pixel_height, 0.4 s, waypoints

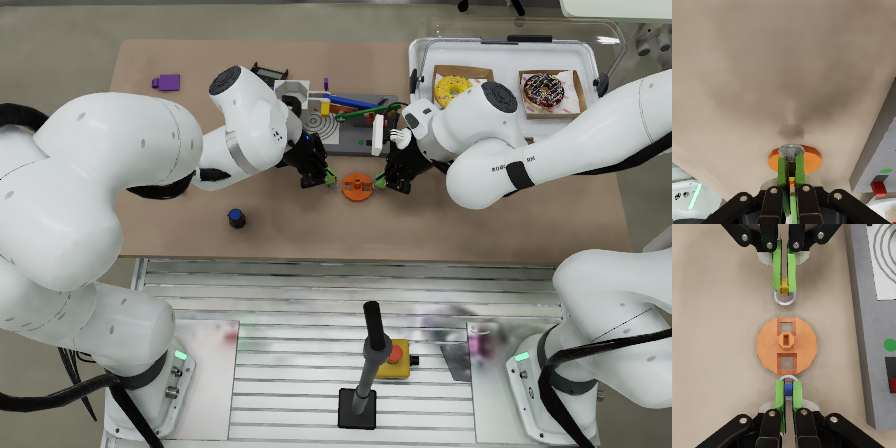R 98 1011 566, -50 86 3, 5 0 100, 10. L -19 1004 570, 49 87 -4, 6 1 100, 10. Camera 1051, 0 91 42, 100 0 0

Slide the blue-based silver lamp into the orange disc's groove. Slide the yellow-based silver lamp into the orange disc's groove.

R383180040499499499490 L331179040500499500490
